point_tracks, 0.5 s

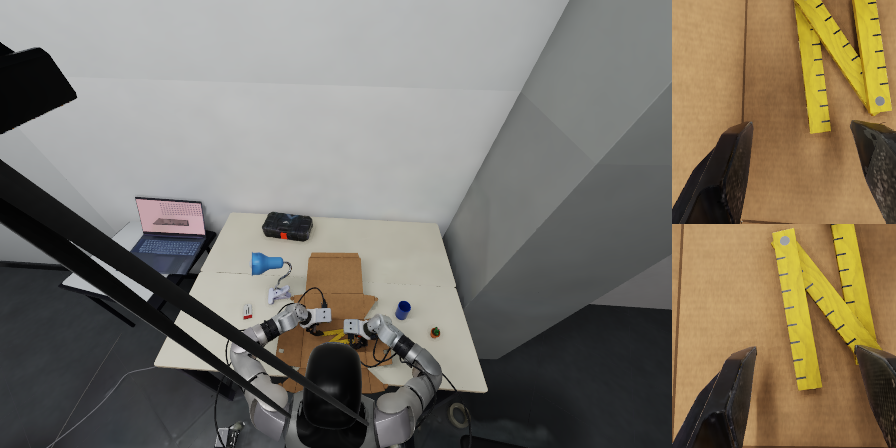R 53 436 961, -58 57 58, 0 -71 70, 57. L -53 394 979, 52 54 66, 2 77 -64, 55. Camera 1034, 0 -69 -72
0: (370.9, 328.3, 0.891)
1: (350.4, 349.6, 0.934)
2: (349.6, 328.8, 0.988)
10: (303.5, 316.6, 0.899)
11: (322.0, 336.1, 0.955)
12: (322.3, 316.1, 1.003)

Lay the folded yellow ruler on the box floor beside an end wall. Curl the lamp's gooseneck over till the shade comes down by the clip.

0: (369.7, 325.8, 0.911)
1: (343.5, 347.4, 0.931)
2: (343.3, 321.3, 1.000)
10: (295.8, 313.9, 0.841)
11: (310.9, 327.7, 0.931)
12: (310.3, 300.6, 0.965)
